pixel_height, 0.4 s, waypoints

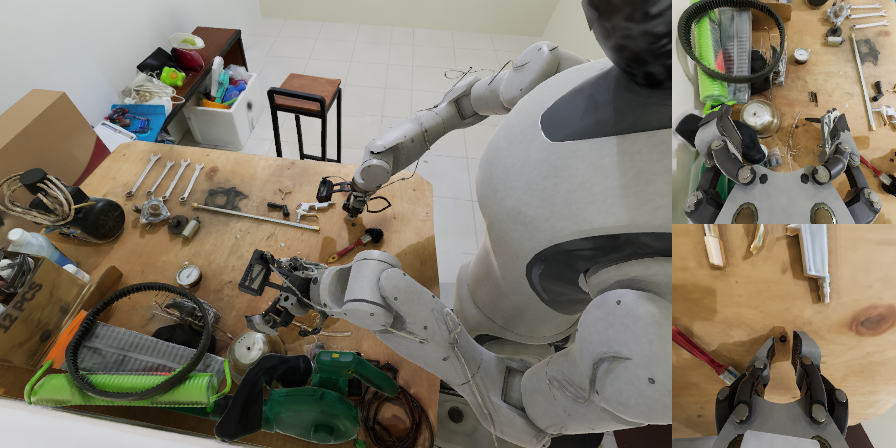R 44 796 593, -26 97 4, 15 0 99, 22. L -141 584 241, -80 56 20, 24 -1 97, 120. Camera 812, 0 82 57, 100 0 0

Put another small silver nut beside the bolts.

R350215014500500499478 L264294228500500500501
